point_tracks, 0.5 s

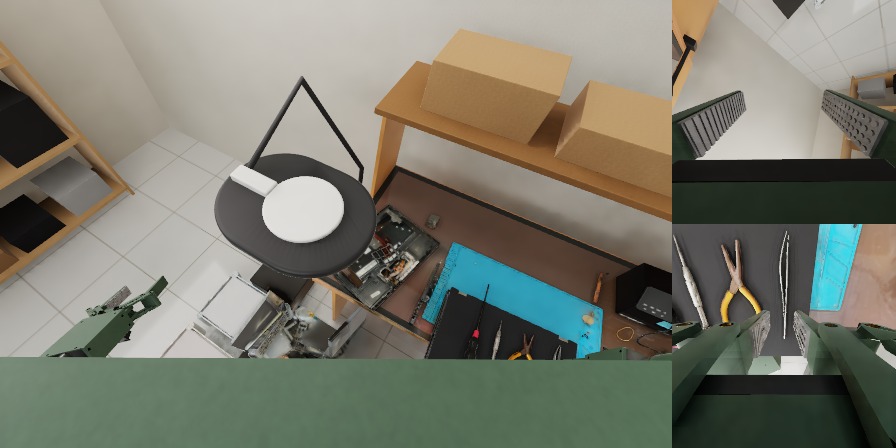R 538 363 672, 1 54 84, 88 40 -26, 31. L -436 139 670, 1 -40 92, -96 26 12, 85. Base. Camera 866, 1 -56 -83
0: (609.7, 376.2, 0.571)
1: (557.1, 375.2, 0.679)
2: (581.0, 387.0, 0.666)
10: (109.1, 321.3, 0.560)
11: (126.8, 289.8, 0.676)
12: (166.9, 279.0, 0.664)
base: (0.000, 0.000, 0.000)

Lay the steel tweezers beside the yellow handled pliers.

0: (602.6, 346.8, 0.530)
1: (538.5, 346.3, 0.643)
2: (583.4, 367.7, 0.619)
10: (109.1, 321.3, 0.560)
11: (126.9, 289.8, 0.677)
12: (166.9, 279.0, 0.664)
